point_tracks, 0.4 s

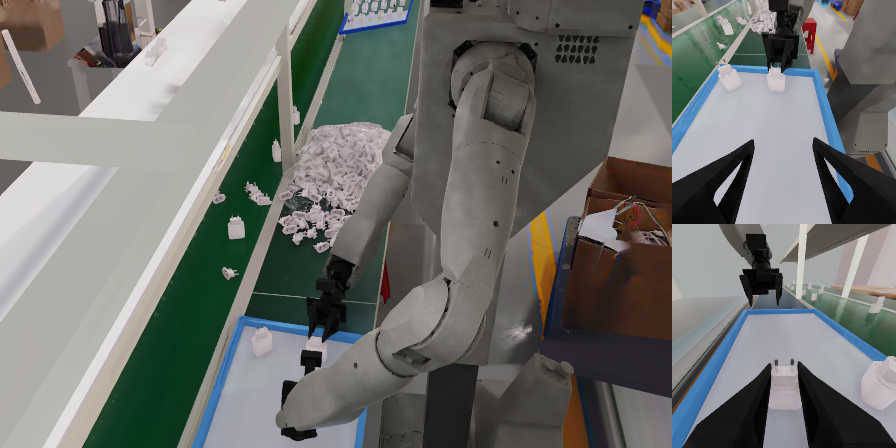R -46 271 1816, -26 63 -73, -96 -15 22, 31. L -50 362 1623, 9 -2 100, 99 8 -9, 69. Base. Head 0 60. Camera 1328, 0 -83 -56
0: (330.3, 300.8, 1.903)
1: (327.2, 337.8, 1.810)
2: (307.0, 334.0, 1.822)
10: (305.6, 405.9, 1.503)
11: (333.4, 393.3, 1.618)
12: (292.8, 389.2, 1.627)
base: (0.000, 0.000, 0.000)
head: (0.000, 1.048)

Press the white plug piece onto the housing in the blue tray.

0: (330.8, 299.0, 1.898)
1: (324.5, 334.8, 1.805)
2: (310.3, 332.1, 1.813)
10: (305.6, 405.9, 1.503)
11: (333.6, 393.4, 1.618)
12: (292.5, 389.1, 1.627)
